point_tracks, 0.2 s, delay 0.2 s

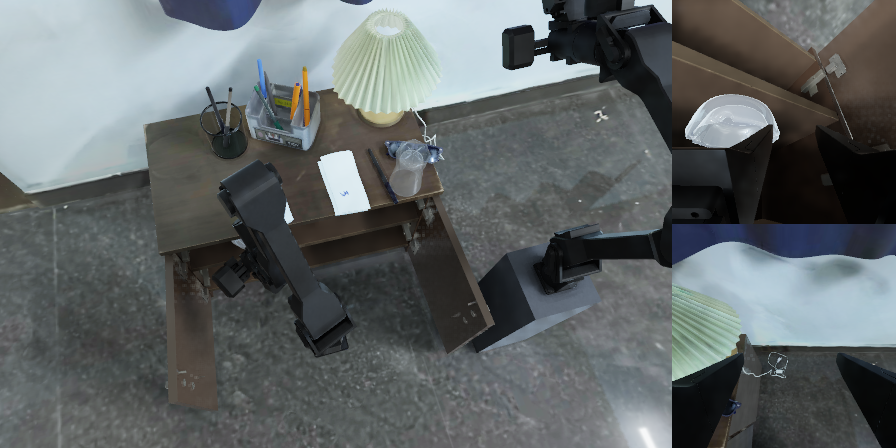R 342 -324 821, -19 -43 88, 97 -24 9, 86. L -214 72 1079, -52 1 85, -65 65 -40, 39. Camera 900, 1 -41 -91
0: (579.9, 42.0, 0.715)
1: (506.5, 41.9, 0.816)
2: (563.6, 29.5, 0.826)
10: (262.0, 258.7, 0.977)
11: (231.7, 265.0, 1.067)
12: (250.8, 247.2, 1.091)

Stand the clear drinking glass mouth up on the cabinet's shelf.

0: (579.9, 42.1, 0.715)
1: (506.6, 41.9, 0.816)
2: (563.7, 29.5, 0.826)
10: (262.8, 257.7, 0.976)
11: (232.2, 267.7, 1.065)
12: (250.7, 249.7, 1.091)
